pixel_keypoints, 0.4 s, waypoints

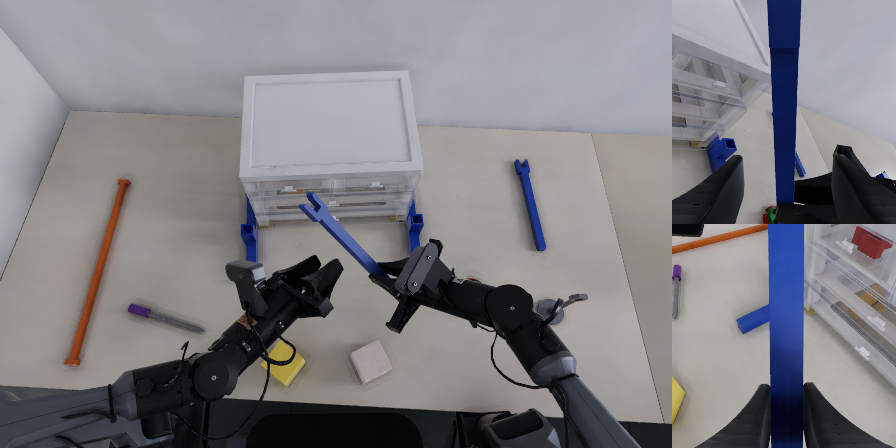R 75 84 731, -74 -17 65, 50 -79 37, 16. L -20 65 657, 64 -58 50, 63 4 -77, 47. Camera 937, 0 -41 -91

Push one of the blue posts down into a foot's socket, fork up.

R607603498541581502547567494 L458603547526530541496526543
